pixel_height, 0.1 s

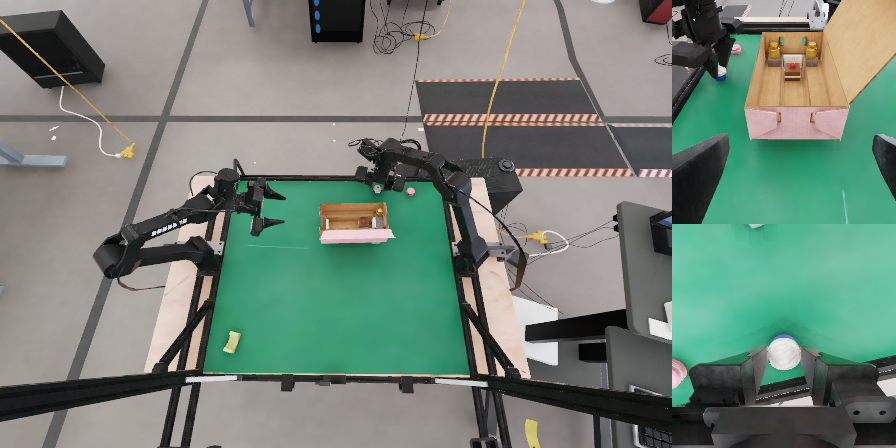R 159 1003 610, 0 100 0, -96 0 29, 33. L -183 841 434, 92 38 2, 2 1 -100, 79. Camera 1027, -1 91 41, 100 1 0

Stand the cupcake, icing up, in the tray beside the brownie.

R378186047500500500498 L282210185500500500501
